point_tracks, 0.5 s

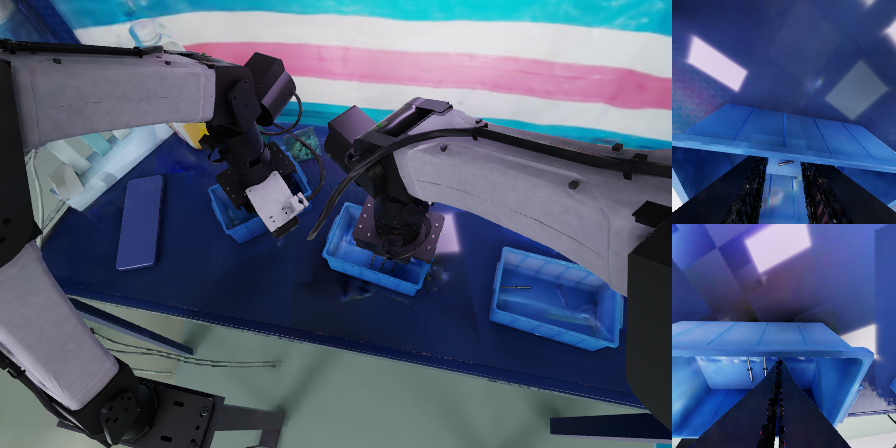R 88 44 566, 12 46 88, 92 29 -27, 3. L -106 -33 634, 10 46 88, -81 56 -20, 34. Camera 550, -11 -46 -88
0: (398.8, 214.0, 0.460)
1: (389.5, 251.9, 0.569)
2: (404.6, 256.7, 0.562)
10: (248.2, 158.3, 0.529)
11: (256.4, 212.9, 0.629)
12: (284.4, 194.7, 0.640)

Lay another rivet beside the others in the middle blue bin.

0: (400.4, 214.4, 0.463)
1: (391.9, 252.4, 0.571)
2: (405.2, 256.7, 0.565)
10: (249.4, 160.0, 0.533)
11: (260.2, 212.0, 0.634)
12: (281.8, 198.0, 0.642)
